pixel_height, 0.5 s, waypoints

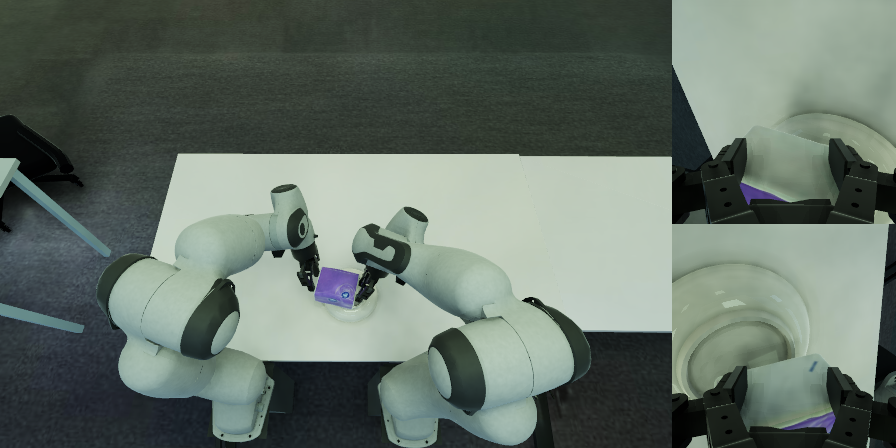R 70 1065 345, -39 86 -32, -20 -42 -88, 56. L -74 1066 380, 20 86 -46, 20 42 88, 56. Camera 1172, 0 88 48, 100 0 0

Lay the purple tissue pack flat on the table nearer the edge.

R342291106499491501501 L298285106500490499501
